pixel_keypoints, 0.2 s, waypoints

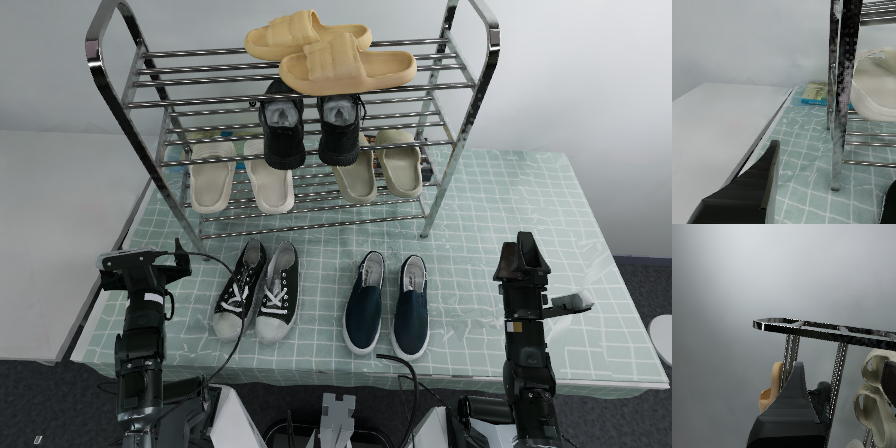R 318 35 630, 6 -95 30, 5 30 95, 60. L -360 49 696, -32 -62 72, 94 -15 29, 95. Camera 907, 3 -57 -82

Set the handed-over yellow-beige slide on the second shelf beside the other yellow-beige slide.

R688636499693521498673540505 L311608503349531505281547504
